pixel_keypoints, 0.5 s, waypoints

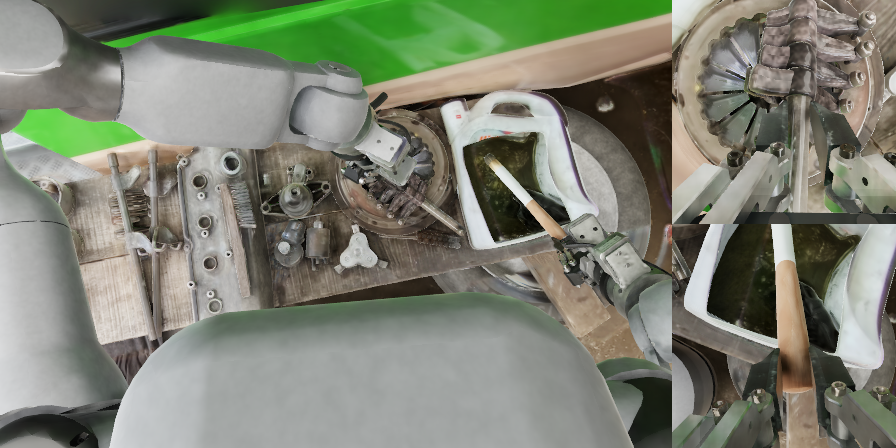R 357 20 994, -12 -30 95, 77 -63 -10, 20. L 78 -84 1018, 31 19 93, -51 86 0, 16. Camera 1120, 0 -15 -99

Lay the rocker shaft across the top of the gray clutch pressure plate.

R755557512713523510723512512 L529378508544421508551406507
